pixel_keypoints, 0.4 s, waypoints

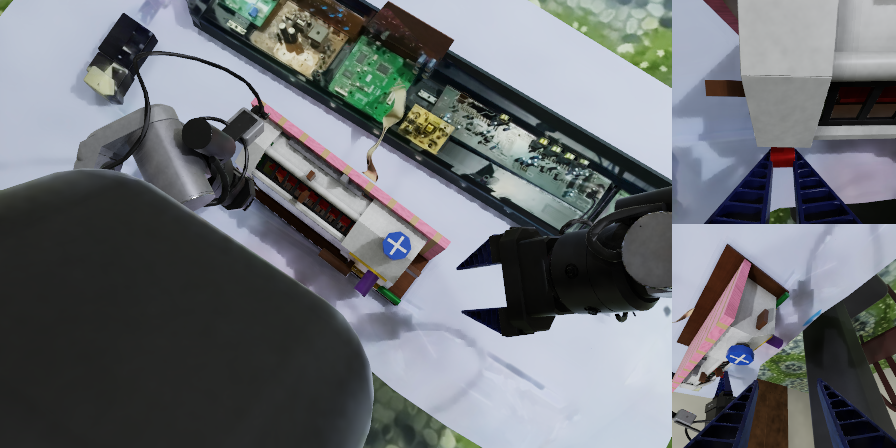R 171 85 738, -47 18 86, 9 98 -16, 55. L -166 -63 931, 13 0 99, 79 60 -11, 19. Camera 989, 0 -18 -98

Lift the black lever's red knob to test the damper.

R702584500627552500634644500 L377424490406444493396432490
